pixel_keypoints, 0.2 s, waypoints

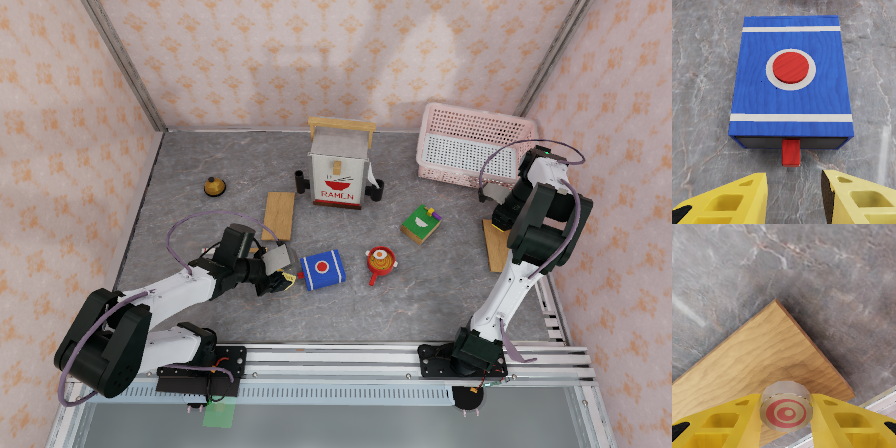R 463 -6 1039, -1 52 86, 67 -63 39, 24. L -118 123 942, 71 14 69, 31 82 -48, 27. Camera 939, 1 -50 -86

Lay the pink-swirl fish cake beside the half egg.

R675460470653502476661491472 L412569500456587498451559502
